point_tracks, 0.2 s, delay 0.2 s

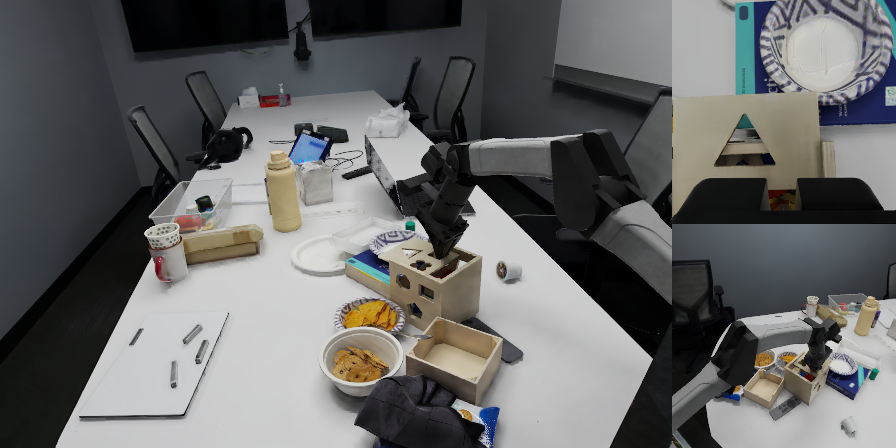R 229 73 960, -22 70 68, 78 -29 55, 0. Camera 618, -8 -90 -42
0: (464.1, 218.8, 0.879)
1: (438.1, 259.3, 0.955)
2: (444.1, 256.3, 0.966)

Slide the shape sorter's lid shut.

0: (466.6, 215.4, 0.870)
1: (442.2, 258.1, 0.944)
2: (448.3, 255.0, 0.955)
